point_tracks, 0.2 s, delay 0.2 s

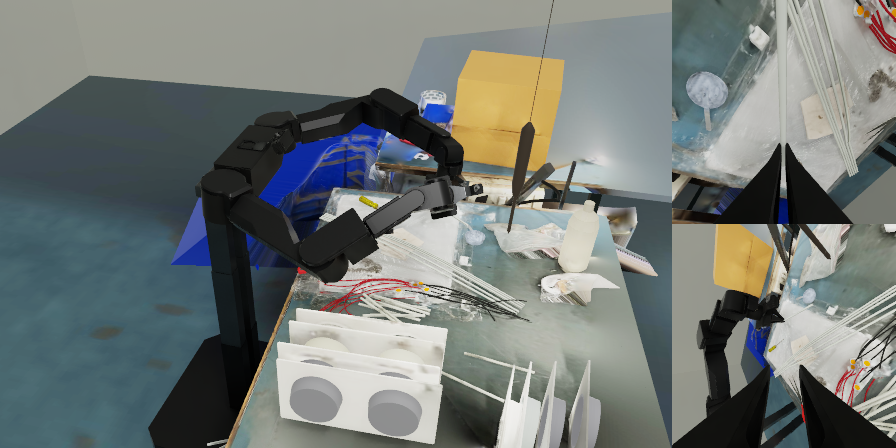R 284 -65 1630, 23 2 97, 20 98 -7, 32. L 324 -62 1926, -12 89 44, -90 8 -42, 4. Base. Camera 1176, 0 -83 -56
0: (439.6, 196.7, 1.513)
1: (440.7, 190.1, 1.631)
2: (444.8, 209.2, 1.628)
10: (447.0, 168.6, 1.874)
11: (436.1, 204.4, 1.921)
12: (442.4, 203.9, 1.931)
base: (0.000, 0.000, 0.000)

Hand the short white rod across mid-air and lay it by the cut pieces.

0: (440.9, 197.4, 1.535)
1: (444.5, 188.6, 1.651)
2: (447.0, 207.6, 1.650)
10: (443.3, 161.0, 1.844)
11: (432.4, 199.6, 1.863)
12: (436.0, 199.6, 1.878)
base: (0.000, 0.000, 0.001)
